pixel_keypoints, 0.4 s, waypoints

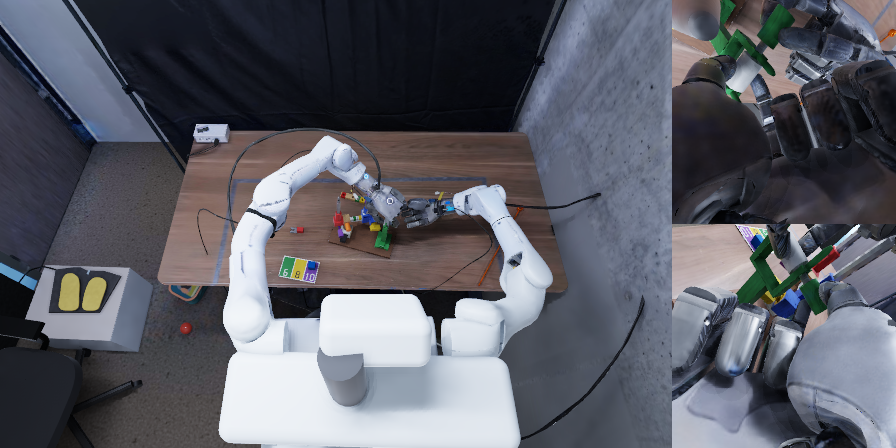R 190 -46 1335, -97 14 -22, 13 -44 -89, 14, tips -48 -154 236, -46 -175 236, -25 -147 137, -3 -149 133, 15 -155 126. L 173 -5 1311, 16 26 95, 96 20 -22, 17, tips -68 154 225, -69 180 226, -35 153 129, -16 156 127, 5 164 120. Camera 1321, -2 -48 -88

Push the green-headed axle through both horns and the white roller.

R585476497553486492554482501t500500500i500500500 L549482500554499501547497498t500500500i500500500r500500500
